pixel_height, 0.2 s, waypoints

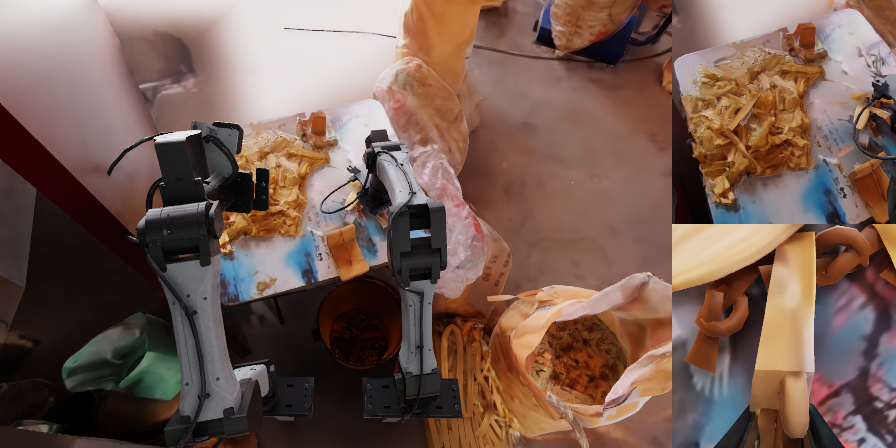R 105 935 556, -1 100 5, 81 -2 59, 22. L -174 575 409, 8 63 77, 99 1 -11, 98. Camera 974, 0 88 48, 100 0 0

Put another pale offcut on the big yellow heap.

R370194108517500503496 L235175399
